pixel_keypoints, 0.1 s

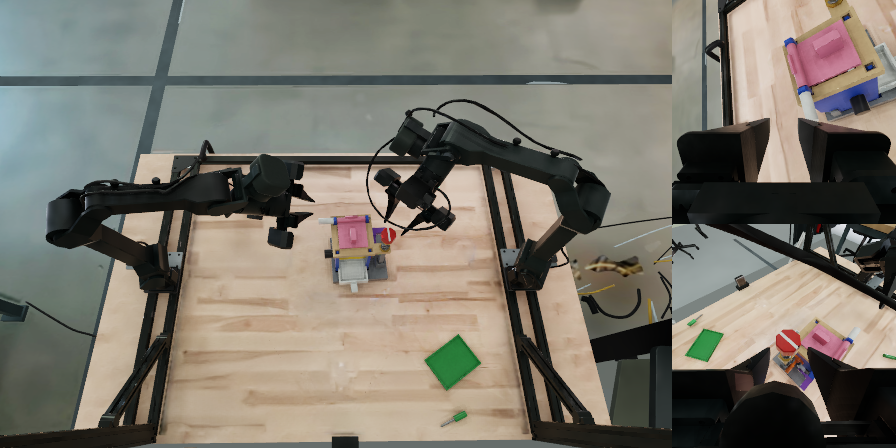R 132 2 879, -48 78 41, -75 -60 27, 43. L -59 -38 912, 67 5 74, -15 99 7, 23. Camera 1027, 1 -42 -91

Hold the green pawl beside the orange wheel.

R596422491577505490553476492 L433468500473491500476459500
